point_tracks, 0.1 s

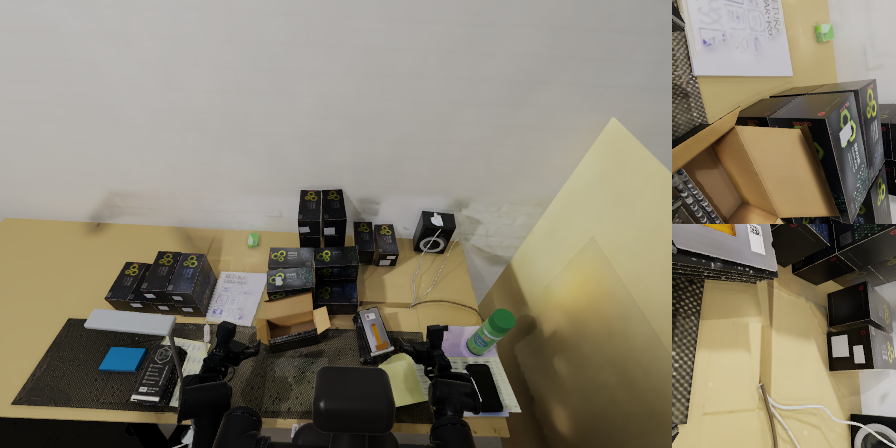R 282 425 1198, -24 -21 95, 97 -1 25, 107. L -309 382 1095, 22 -20 95, 95 25 -17, 107. Camera 1261, 3 -66 -75
0: (427.6, 356.7, 1.084)
1: (395.6, 338.9, 1.182)
2: (426.3, 335.6, 1.213)
10: (226.9, 356.1, 0.981)
11: (263.0, 341.2, 1.084)
12: (229.7, 329.7, 1.106)

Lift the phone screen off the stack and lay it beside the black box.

0: (405.8, 346.4, 1.102)
1: (375.7, 331.8, 1.201)
2: (406.4, 327.0, 1.232)
